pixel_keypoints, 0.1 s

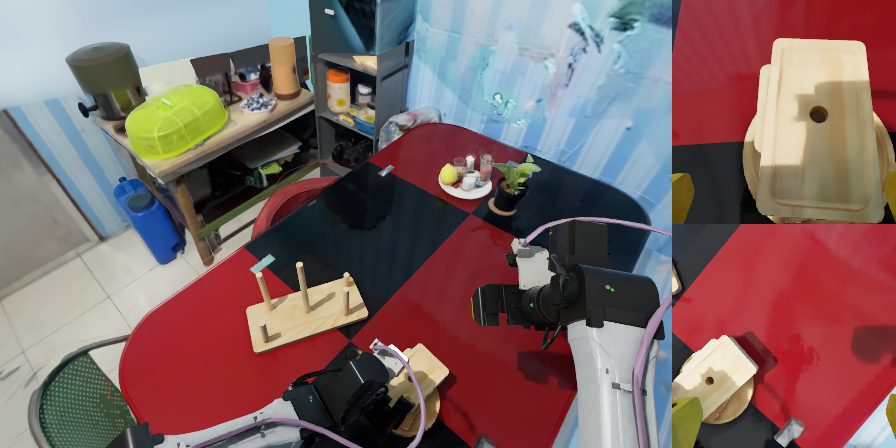R 304 148 610, 2 28 96, 100 2 -3, 94. L 98 313 712, 57 10 82, 68 50 -53, 94. Camera 852, -3 -69 -72

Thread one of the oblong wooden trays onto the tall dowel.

L527764510583767500540702503
